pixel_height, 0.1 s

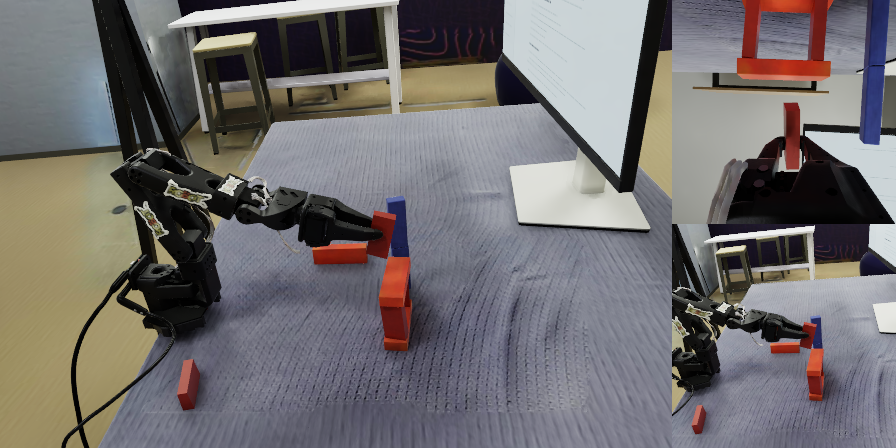R 6 335 552, 95 24 -18, 17 3 98, 12. Camera 483, -6 50 87, 99 12 0

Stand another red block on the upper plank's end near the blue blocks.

R383230143499497485488
